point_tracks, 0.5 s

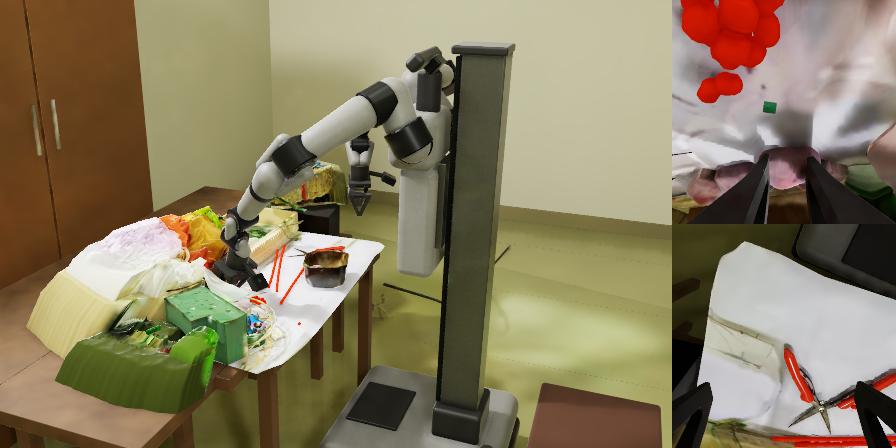R 70 -51 2162, 0 94 34, -1 34 -94, 89. L -283 176 1899, -26 81 53, -66 25 -71, 21. Camera 831, 0 -94 -34
0: (359.7, 169.1, 2.121)
1: (358.7, 201.6, 2.213)
2: (359.6, 213.1, 2.110)
10: (238.5, 254.8, 1.835)
11: (223.9, 292.5, 1.884)
12: (235.8, 287.6, 1.913)

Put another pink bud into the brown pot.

0: (359.7, 169.1, 2.121)
1: (358.7, 201.7, 2.213)
2: (359.6, 213.1, 2.110)
10: (252.1, 225.6, 1.833)
11: (241.1, 264.4, 1.886)
12: (250.1, 262.4, 1.902)
